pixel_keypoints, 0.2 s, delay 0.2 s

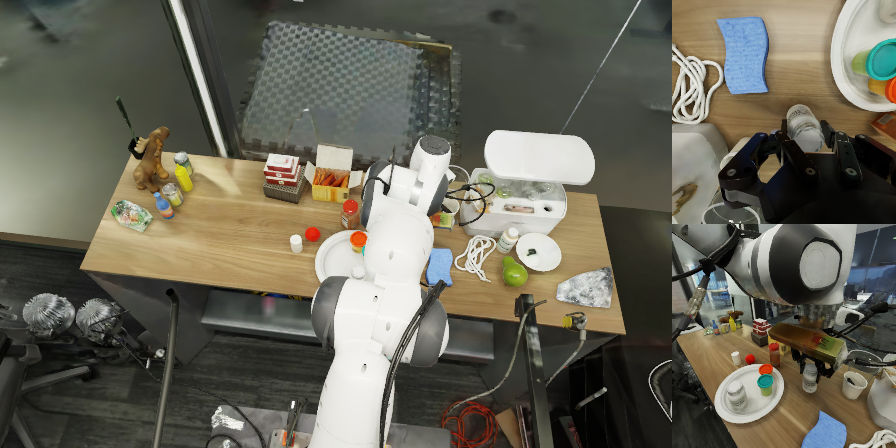R 215 -1 1310, 0 52 86, -99 -11 7, 46. Camera 1198, 0 -52 -85

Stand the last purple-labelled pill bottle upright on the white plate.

R583464494581501495571500493
